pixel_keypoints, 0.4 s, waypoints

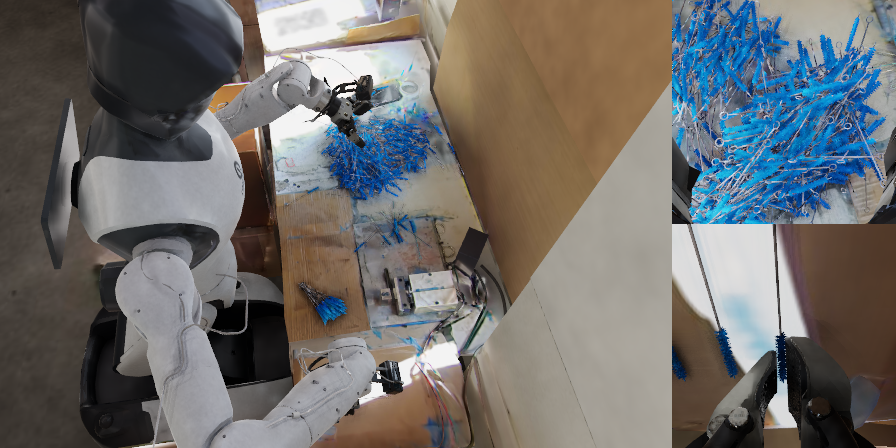R 23 411 1150, 0 55 84, 14 83 -54, 5. L 88 -267 1386, 80 41 44, -14 84 -53, 120. Camera 1202, 0 -55 -84

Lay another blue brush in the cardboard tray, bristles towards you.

R511742498509750502512776495
